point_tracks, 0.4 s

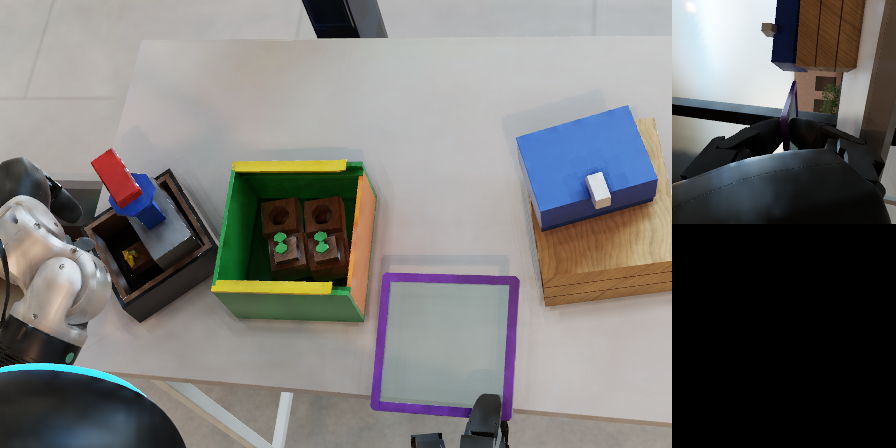R 123 144 804, 10 -99 13, 26 15 95, 2, tips -19 86 124, -18 93 120, -51 43 53. L -238 6 906, 45 27 85, -50 -71 49, 27, tips 20 64 126, 15 92 124, 47 33 51. Camera 854, -23 -41 -88
0: (474.2, 551.3, 0.788)
1: (484.9, 400.5, 0.793)
2: (488.0, 400.0, 0.814)
3: (-0.019, 0.086, 0.124)
4: (-0.018, 0.093, 0.120)
5: (-0.051, 0.043, 0.053)
10: (-21.1, 192.2, 0.803)
11: (68.0, 212.9, 0.917)
12: (86.9, 249.2, 0.895)
13: (0.020, 0.064, 0.126)
14: (0.015, 0.092, 0.124)
15: (0.047, 0.033, 0.051)

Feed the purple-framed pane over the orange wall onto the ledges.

0: (470.6, 517.3, 0.779)
1: (479.8, 365.9, 0.778)
2: (483.0, 364.7, 0.797)
10: (-21.4, 192.4, 0.804)
11: (66.9, 211.1, 0.919)
12: (87.8, 251.3, 0.893)
